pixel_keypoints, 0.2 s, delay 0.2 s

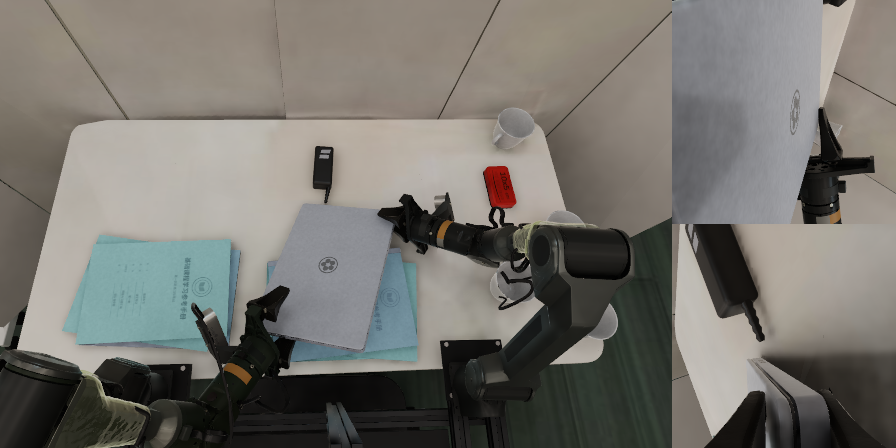R 110 -14 875, -74 -25 63, 34 67 66, 21. L -90 160 720, 45 -55 71, -9 -81 -57, 100. Camera 864, 5 -38 -92

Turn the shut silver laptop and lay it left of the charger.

R594512504543485508547498499 L403710510438596513447664512
